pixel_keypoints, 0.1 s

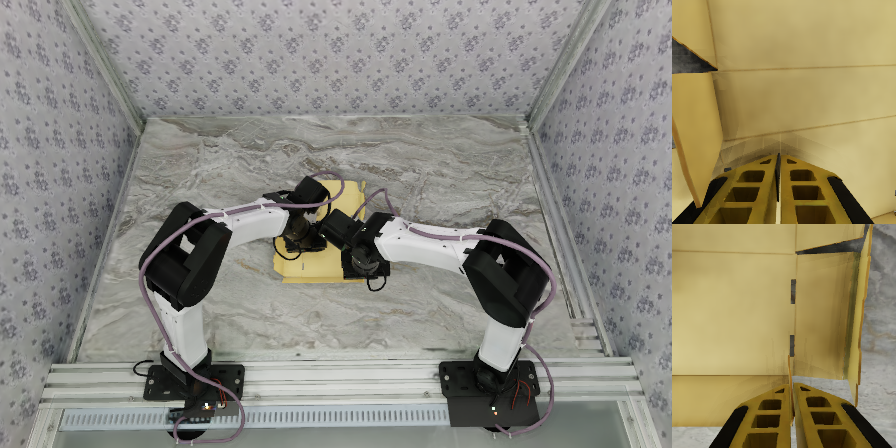R 64 105 989, 2 30 95, 100 -3 -1, 1. L -49 52 1052, 25 32 91, 97 -8 -24, 0. Camera 942, 0 -52 -86

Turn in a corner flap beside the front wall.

R532552500526574497532573498 L464511501484532501475533501
